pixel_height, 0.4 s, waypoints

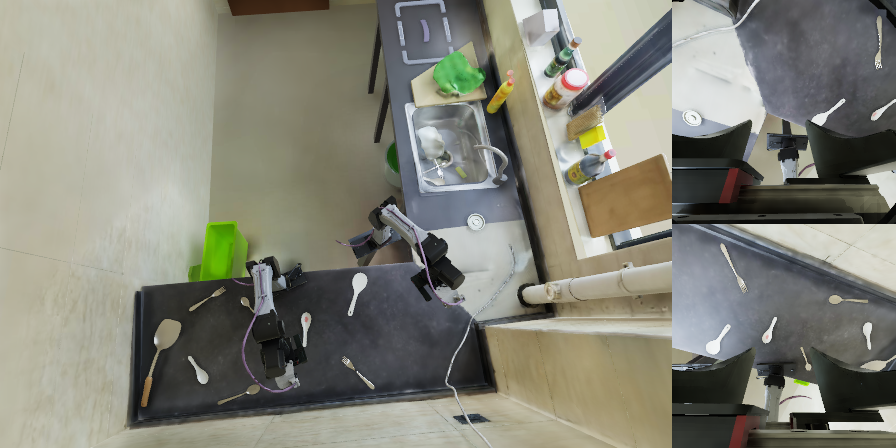R -167 1307 -113, 20 86 -46, -92 0 -39, 87. L 341 1322 132, 22 88 -42, -88 0 -47, 87. Camera 1632, 0 97 26, 100 0 0

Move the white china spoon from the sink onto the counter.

L444251266498442489500
